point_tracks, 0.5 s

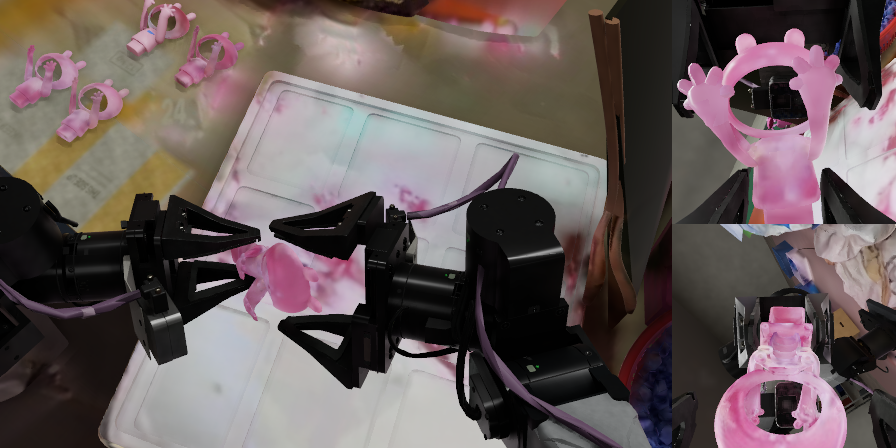R -36 44 610, -94 -14 31, 3 86 51, 89. L -76 28 644, 100 -6 6, 1 85 53, 37. Camera 814, 0 -46 -89
0: (438.7, 305.8, 0.573)
1: (286.2, 220.1, 0.583)
2: (295.1, 333.6, 0.638)
10: (101.2, 265.4, 0.636)
11: (248.6, 283.8, 0.659)
12: (243.5, 228.4, 0.629)

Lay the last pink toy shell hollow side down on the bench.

0: (470.4, 317.9, 0.565)
1: (315.0, 231.0, 0.573)
2: (321.0, 344.3, 0.629)
10: (61.2, 254.8, 0.645)
11: (207.3, 259.1, 0.673)
12: (202.2, 216.8, 0.656)
